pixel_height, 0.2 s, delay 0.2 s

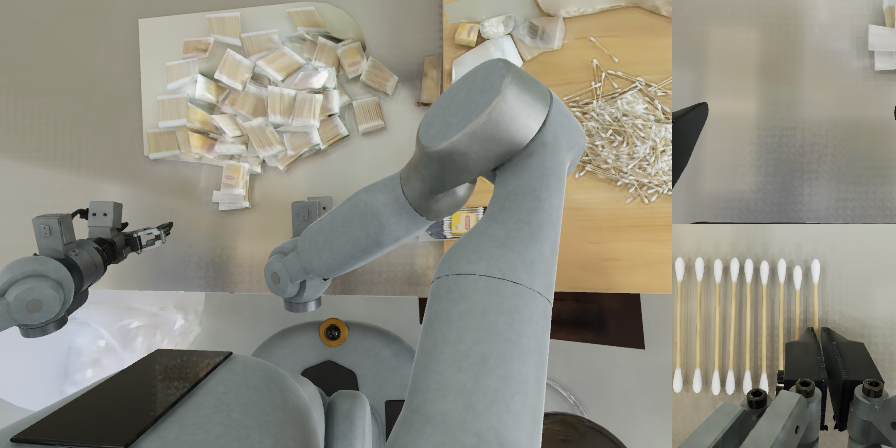R -158 888 210, 1 90 43, 100 0 -3, 6. L -503 766 197, 2 85 53, 100 0 -3, 97. Camera 850, -16 96 23, 99 17 0

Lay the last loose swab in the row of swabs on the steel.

R329222000500500500501 L150224084500500500501
